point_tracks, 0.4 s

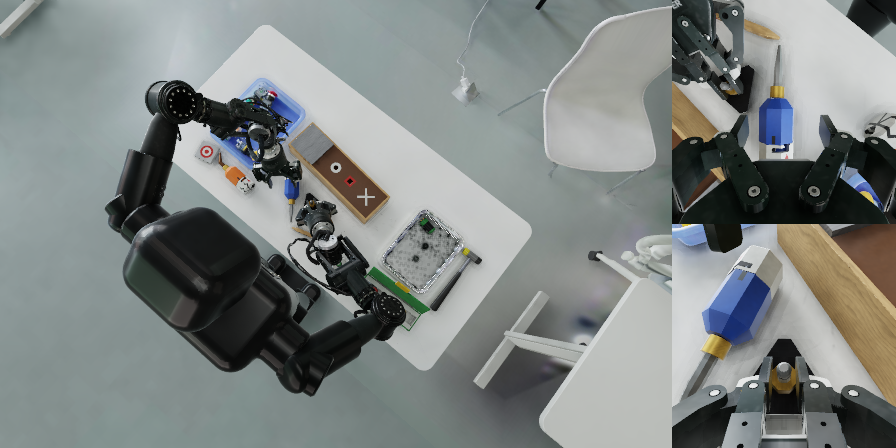R -79 -68 1311, -24 -53 81, 94 -33 7, 20. L -164 -121 1256, 11 50 86, -99 3 11, 73. Camera 1316, 0 -18 -98
0: (319.4, 222.5, 1.213)
1: (305.8, 205.2, 1.310)
2: (317.6, 201.1, 1.312)
10: (273.7, 160.7, 1.153)
11: (268.6, 185.8, 1.262)
12: (297.9, 184.6, 1.251)

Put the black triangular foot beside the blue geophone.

0: (319.3, 222.6, 1.213)
1: (308.7, 204.2, 1.310)
2: (314.6, 202.2, 1.312)
10: (273.8, 163.1, 1.154)
11: (267.8, 187.9, 1.262)
12: (296.9, 187.4, 1.253)
